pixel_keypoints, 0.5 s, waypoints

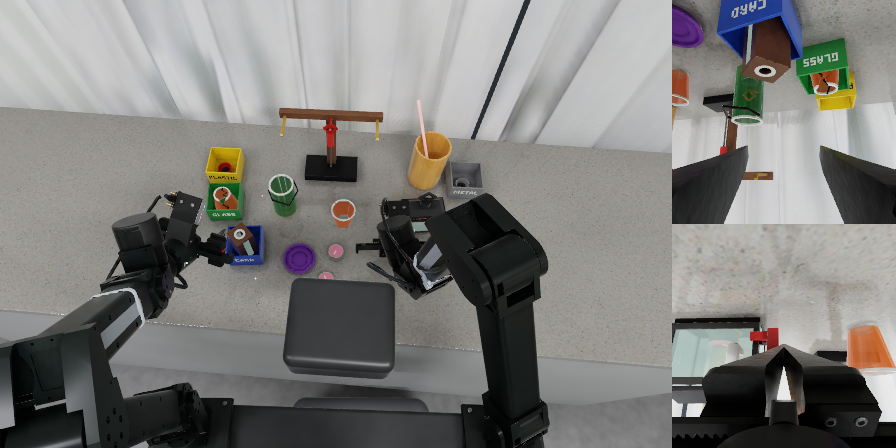R 125 23 964, -4 -31 95, -100 3 -3, 0. L -242 11 818, 24 -37 90, -95 -29 14, 55. Camera 920, 0 -45 -89

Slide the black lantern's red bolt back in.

R564552471559519474549519474 L338550500355499501393518499
